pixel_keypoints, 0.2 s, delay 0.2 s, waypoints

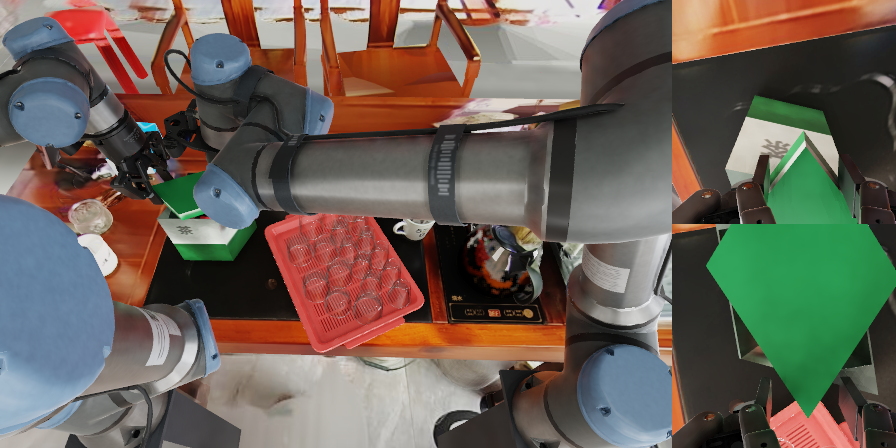R -201 -49 741, -18 53 83, 17 -81 56, 47. L -340 -67 749, 19 59 78, 18 -81 56, 48. Camera 753, -1 -57 -82

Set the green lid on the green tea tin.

R394399499392484497404441501 L289381500334432498321467502
